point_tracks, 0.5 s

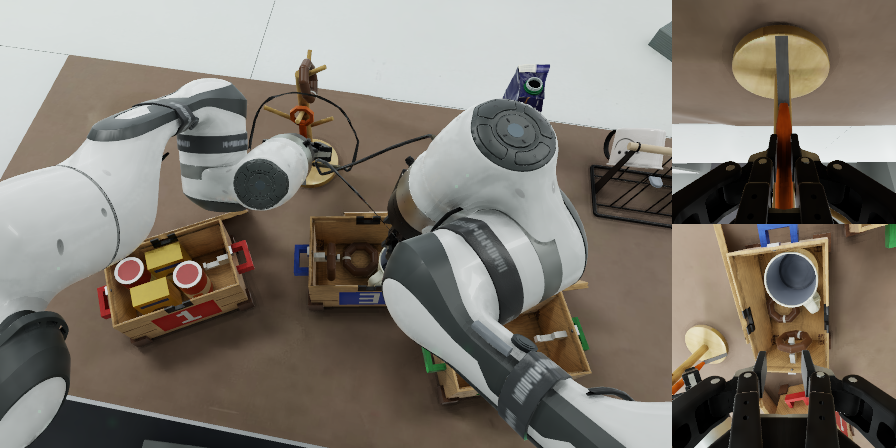R 82 12 694, -16 24 96, -13 96 -26, 34. L -65 -161 934, 10 -32 94, -99 -13 6, 15. Camera 880, -1 -45 -89
0: (417.1, 210.7, 0.579)
1: (392.5, 215.1, 0.701)
2: (388.9, 249.8, 0.686)
10: (292.4, 154.5, 0.821)
11: (295.2, 143.0, 0.935)
12: (312.1, 145.0, 0.933)

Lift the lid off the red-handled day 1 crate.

0: (417.1, 210.8, 0.579)
1: (392.6, 215.1, 0.701)
2: (389.0, 250.0, 0.686)
10: (293.2, 154.3, 0.822)
11: (298.4, 143.0, 0.936)
12: (310.4, 144.4, 0.934)
